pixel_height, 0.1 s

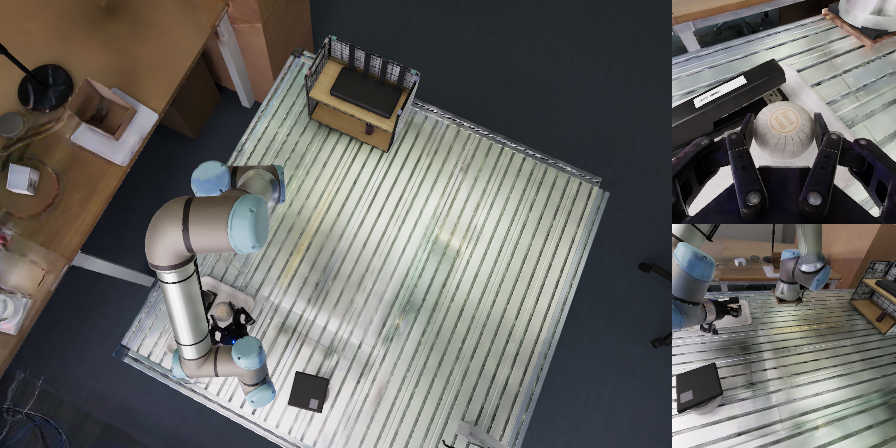R -337 1369 84, -49 52 70, 82 0 57, 60. Camera 1419, 0 97 25, 100 0 0

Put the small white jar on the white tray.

R222312044500500500460
